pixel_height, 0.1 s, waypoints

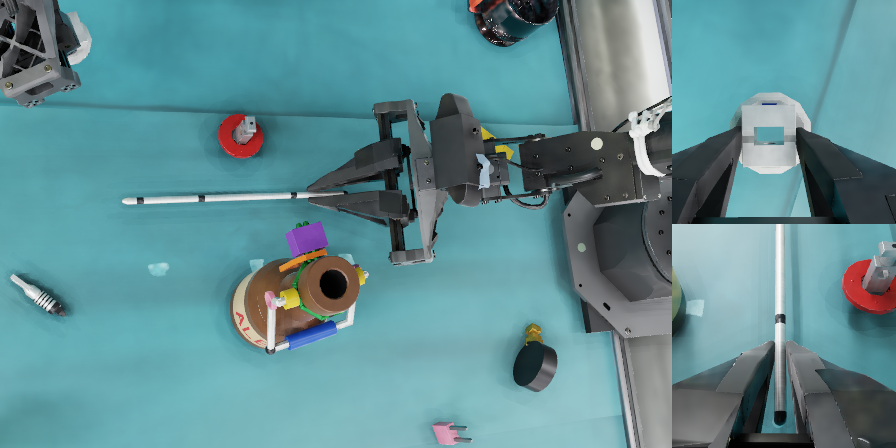R 247 656 196, -86 50 -9, -12 -4 99, 5. L 3 612 298, 47 87 17, 39 -3 -92, 28. Camera 696, 36 90 23, 93 -37 0

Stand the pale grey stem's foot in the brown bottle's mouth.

R319193040500502500495 L174065110503514497472
